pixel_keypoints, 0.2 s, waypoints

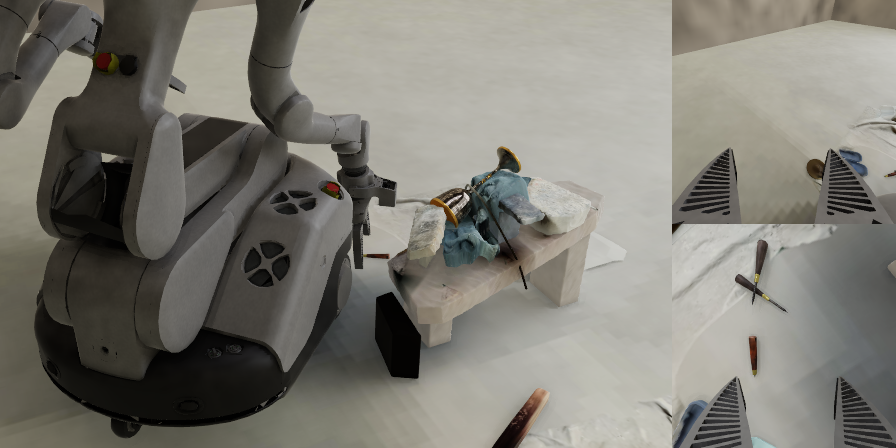R 67 62 2099, 9 79 61, -17 62 -77, 119. L -421 -332 1990, 27 17 95, 94 19 -30, 118. Base. Camera 1199, 0 -86 -51

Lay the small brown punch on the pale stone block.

R523481500530511500522564500 L300266500349299500301287499 B517488508
